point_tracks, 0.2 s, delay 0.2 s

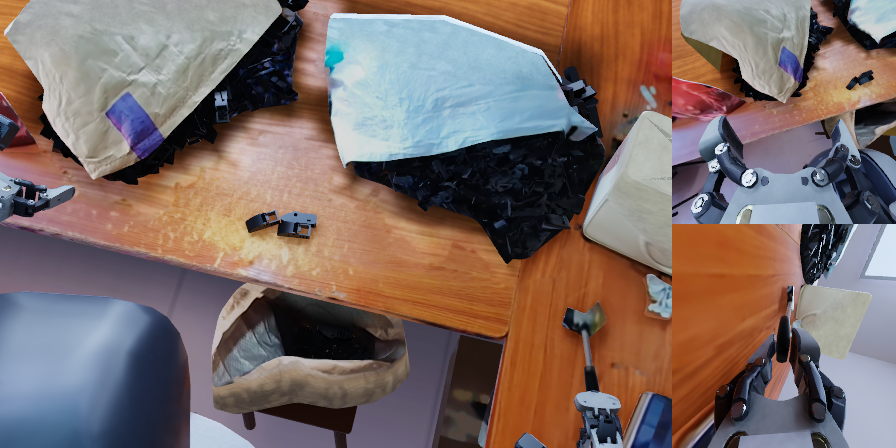R 362 250 1322, 5 -71 70, 3 -70 -71, 18. L -411 -77 1288, 40 -42 81, 87 44 -21, 126. Camera 1364, 0 -39 -92
0: (605.5, 477.5, 1.238)
1: (589.9, 408.6, 1.336)
2: (595.9, 393.2, 1.309)
10: (-25.7, 202.9, 1.190)
11: (80.5, 190.7, 1.273)
12: (-5.5, 145.0, 1.303)

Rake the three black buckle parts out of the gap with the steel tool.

0: (605.6, 477.7, 1.238)
1: (586.0, 419.4, 1.355)
2: (600.3, 382.8, 1.291)
